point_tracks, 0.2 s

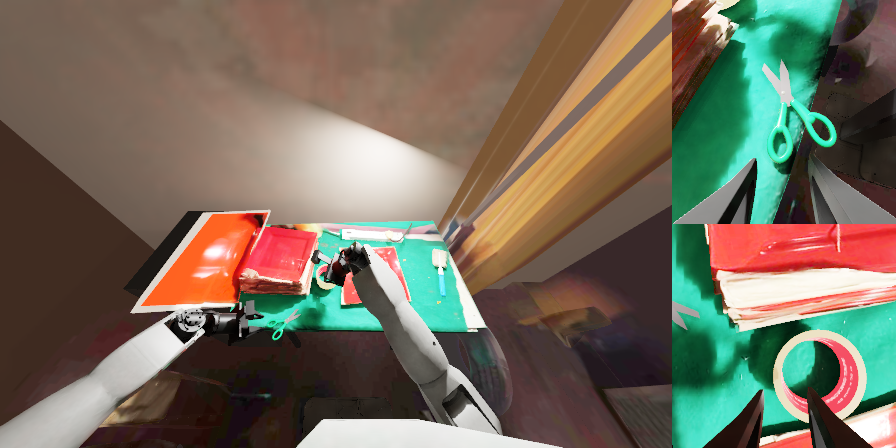R -32 199 712, -48 50 72, 27 -70 66, 33. L -254 338 640, 67 34 66, 32 68 -66, 39. Base. Camera 742, -1 -69 -72
0: (343.8, 265.9, 0.625)
1: (325.4, 282.9, 0.694)
2: (329.7, 270.5, 0.729)
10: (223.7, 323.7, 0.560)
11: (261.7, 332.4, 0.620)
12: (260.8, 314.5, 0.659)
base: (0.000, 0.000, 0.000)

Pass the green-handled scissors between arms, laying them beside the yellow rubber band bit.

0: (343.8, 265.9, 0.625)
1: (325.4, 283.0, 0.694)
2: (329.7, 270.5, 0.730)
10: (231.4, 323.7, 0.574)
11: (268.0, 332.3, 0.634)
12: (266.6, 314.7, 0.674)
